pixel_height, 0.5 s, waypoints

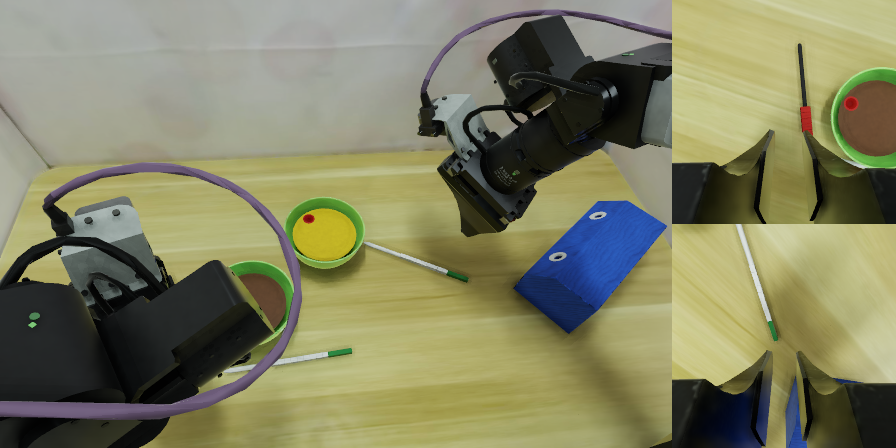R 194 436 332, -33 91 26, 60 -1 80, 20. L -170 432 180, -33 63 71, 91 1 41, 24. Camera 544, 4 81 59, 100 -5 0

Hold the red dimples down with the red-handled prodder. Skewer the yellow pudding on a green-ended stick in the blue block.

R422245049497471500499 L195360053516489507500
